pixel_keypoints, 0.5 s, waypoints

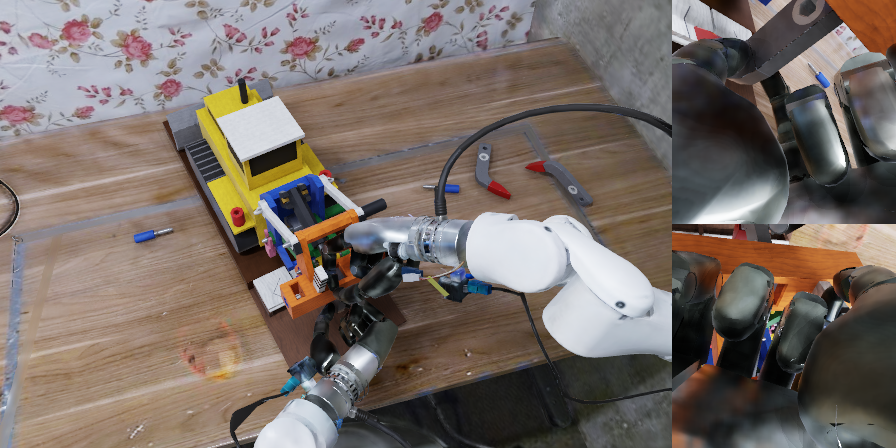R -6 88 748, -74 59 31, 27 68 -68, 0, tips 56 -150 234, 55 -157 234, 48 -134 149, 70 -130 139, 78 -143 115. L 4 124 874, -31 -61 73, 95 -29 16, 10, tips -21 146 234, -23 164 234, -7 147 143, 14 148 139, 24 161 123. Camera 893, 0 -56 -83

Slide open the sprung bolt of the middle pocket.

R567520500494590502498611498t500501501r500500500 L528711498507616497495622499t500500500i500500500m500500500
